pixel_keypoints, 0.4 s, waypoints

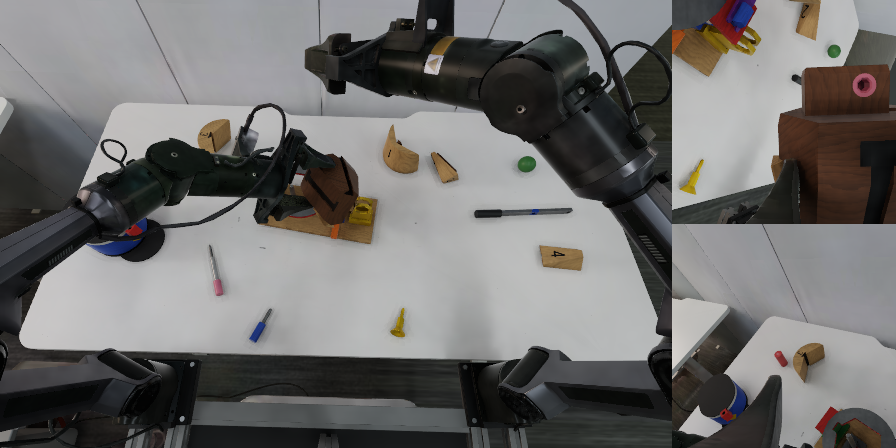R 12 -201 410, -65 -40 64, 76 -31 58, 91. L -35 -68 559, 76 -2 65, 44 -72 -54, 79. Camera 765, 2 -44 -90

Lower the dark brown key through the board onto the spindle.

R593262496472247491543246498 L412426488488414505473455468
